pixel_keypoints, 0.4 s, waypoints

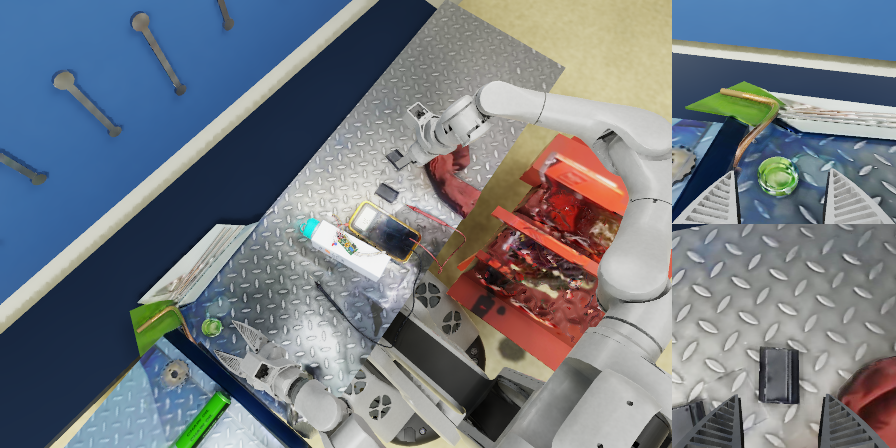R 203 -189 1195, -17 7 98, 77 -61 18, 62. L -262 281 1047, -75 -28 60, 49 -85 22, 69. Camera 1164, 0 -29 -96

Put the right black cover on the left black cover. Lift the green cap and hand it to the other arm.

R582375499556408499580380500 L421701511401642511379695508
